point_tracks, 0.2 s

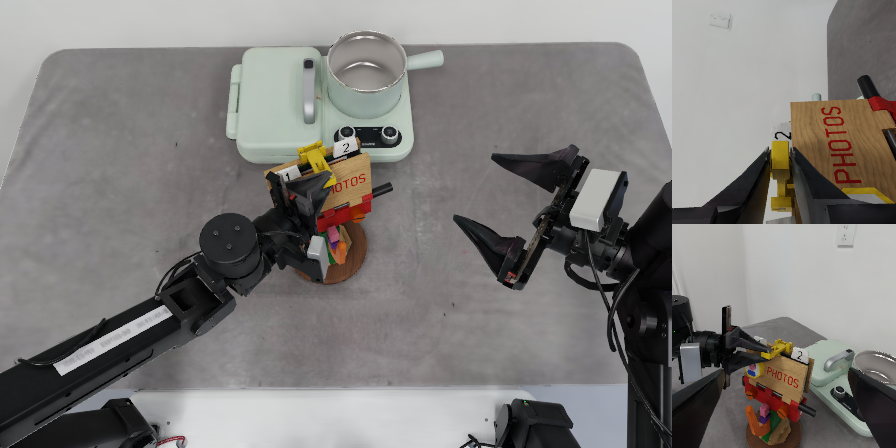R 166 -36 549, -83 -43 36, 55 -76 36, 90. L -17 -59 683, 61 -67 41, 10 59 80, 12. Camera 873, 0 -42 -91
0: (591.6, 238.4, 0.506)
1: (461.1, 228.9, 0.530)
2: (503.8, 157.2, 0.569)
10: (266.4, 240.6, 0.633)
11: (325.3, 189.1, 0.696)
12: (322.6, 174.2, 0.670)

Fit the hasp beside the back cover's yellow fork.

0: (591.5, 238.5, 0.506)
1: (460.8, 229.2, 0.529)
2: (504.0, 157.0, 0.569)
10: (266.3, 240.6, 0.633)
11: (324.8, 186.6, 0.691)
12: (323.1, 177.2, 0.675)
